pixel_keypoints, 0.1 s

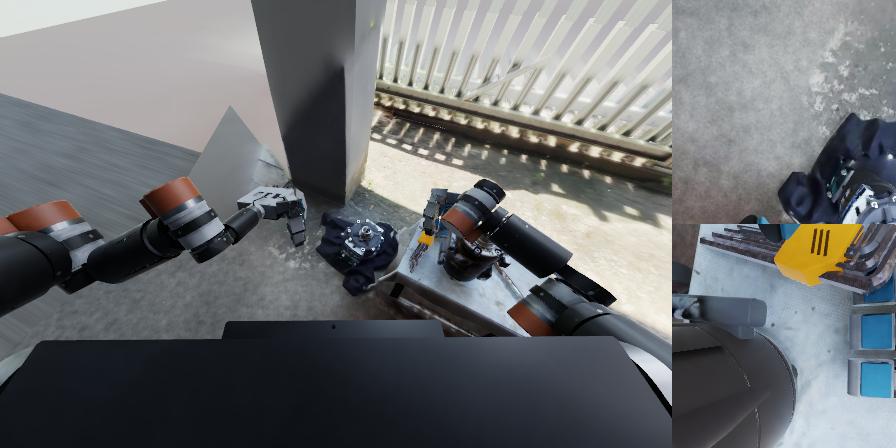R 343 33 805, -24 96 12, -69 -8 -72, 45, tips -101 -61 138, -107 -122 140, -78 -136 136, -51 -150 132. L -123 24 671, 3 83 56, -32 -52 79, 110, tips -103 46 145, -138 176 141, -109 192 140, -76 202 139. Base. Camera 947, 0 -61 -79

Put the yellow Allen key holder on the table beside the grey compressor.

R607465491601516498592513489t500502501i495493502m495493503r496493503 L452458500455495505462533495t500501500i500500500m500499500 B500500500
